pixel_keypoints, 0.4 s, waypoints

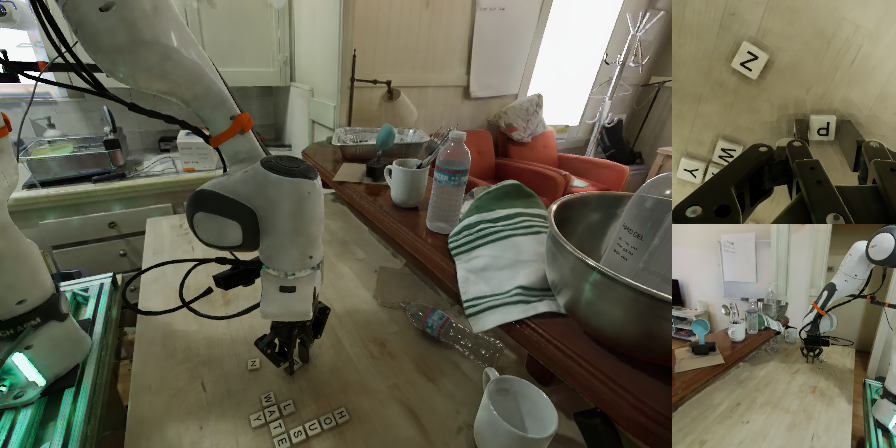R -67 233 557, -3 89 46, 70 -31 64, 30. Camera 477, 3 -89 -46

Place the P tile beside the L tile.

R458621500455707518465697484
